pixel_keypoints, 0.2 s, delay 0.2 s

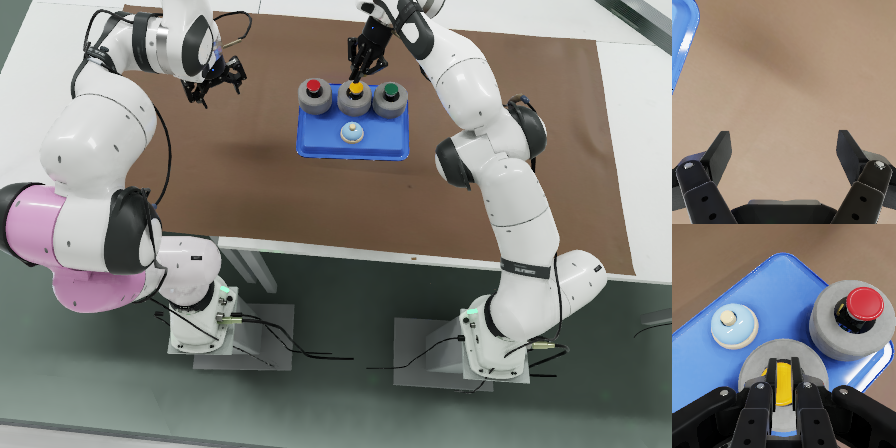R 53 -405 1194, -41 67 62, -70 -66 26, 14. L -287 -314 1082, -1 35 94, -88 45 -17, 84. Camera 1117, 1 -35 -94

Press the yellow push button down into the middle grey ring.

R585211451573289448550262460 L374264500366327499406300501
